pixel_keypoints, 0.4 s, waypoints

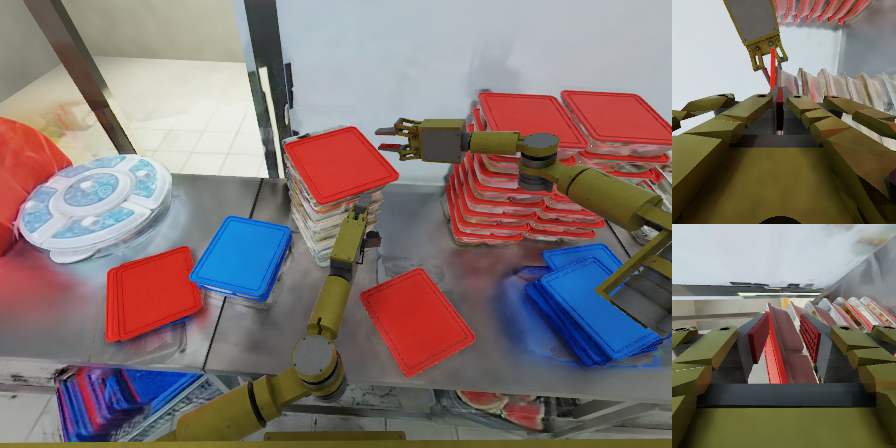R 121 -218 823, -81 -18 56, 27 74 62, 34. L 62 -50 685, 27 -69 67, -2 69 72, 0. Base. Head 0 49. Camera 810, 0 -65 -76

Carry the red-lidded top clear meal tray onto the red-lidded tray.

R592376500545358497549390503 L509501514522455522522444524 B500500500 E500500
